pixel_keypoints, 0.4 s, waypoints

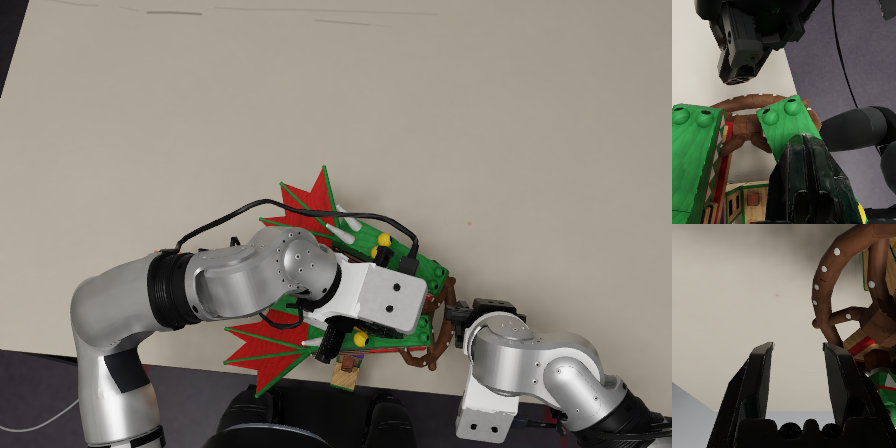R 155 97 714, 3 -13 99, -99 -10 2, 30. L 64 111 670, 65 46 61, -36 89 -29, 0. Camera 919, 0 -30 -95

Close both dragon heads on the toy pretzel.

R663681500664635500614627500 L486590500
